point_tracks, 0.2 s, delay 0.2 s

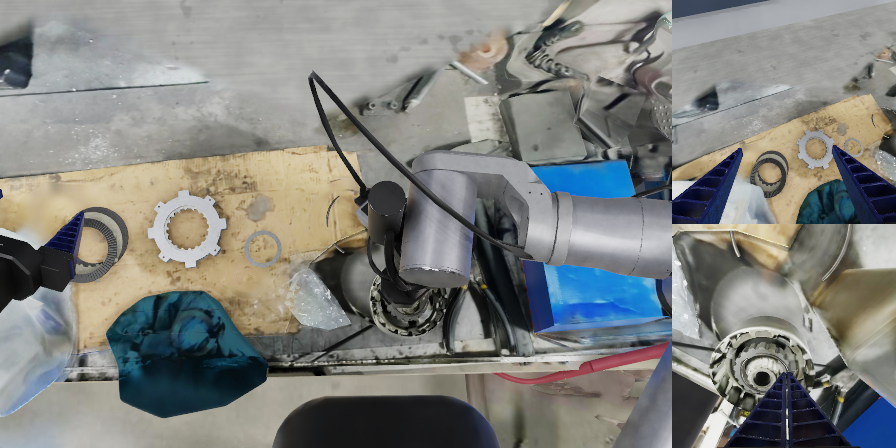R 115 81 903, 0 27 96, 75 -63 18, 4. L -309 -17 687, 22 -60 77, 96 26 -7, 90. Camera 944, 0 -27 -96
0: (433.3, 264.9, 0.788)
1: (414.4, 289.4, 0.901)
2: (427.3, 277.9, 0.905)
10: (-39.4, 285.2, 0.594)
11: (86.4, 221.1, 0.683)
12: (-12.8, 193.8, 0.691)

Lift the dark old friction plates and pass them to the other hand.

0: (430.9, 265.1, 0.762)
1: (396.8, 294.6, 0.874)
2: (431.7, 264.8, 0.884)
10: (-18.5, 222.6, 0.657)
11: (76.4, 203.9, 0.768)
12: (28.0, 185.5, 0.773)
